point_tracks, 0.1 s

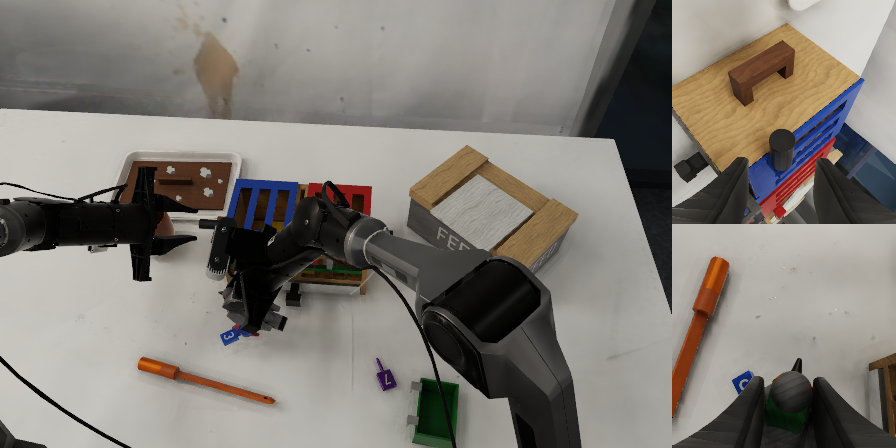R -148 103 841, -61 47 64, 6 -78 62, 25. L -229 0 883, 66 1 75, 7 -100 -5, 35. Camera 821, 0 -64 -77
0: (279.0, 259.8, 0.764)
1: (231.5, 308.6, 0.827)
2: (236.8, 281.9, 0.855)
10: (110.9, 223.6, 0.794)
11: (186.9, 206.1, 0.882)
12: (185.0, 241.9, 0.885)

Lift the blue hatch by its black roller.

0: (279.0, 259.8, 0.764)
1: (232.9, 300.9, 0.835)
2: (235.2, 289.2, 0.847)
10: (128.9, 223.4, 0.814)
11: (201.5, 205.8, 0.902)
12: (199.5, 241.1, 0.906)
